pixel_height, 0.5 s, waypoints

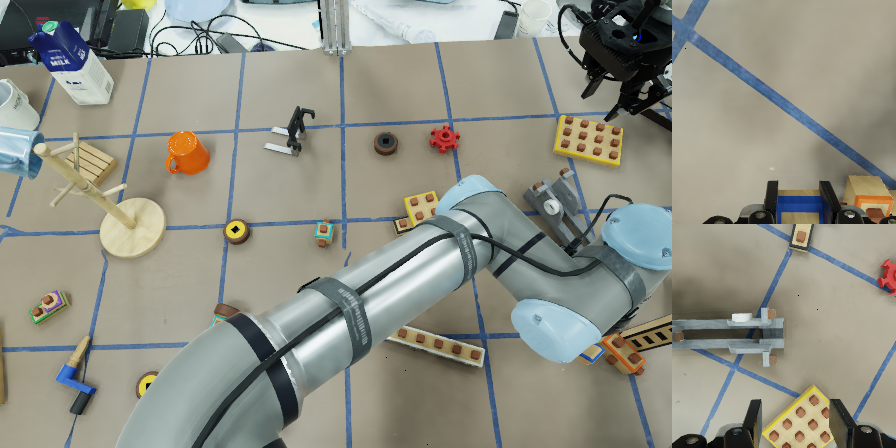R 384 555 452, 0 100 0, -46 0 89, 49. L 353 735 116, 15 96 -21, 78 2 63, 31. Camera 802, -5 91 42, 100 5 0

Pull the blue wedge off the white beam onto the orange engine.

R601103247500500500499 L594356062500505500469
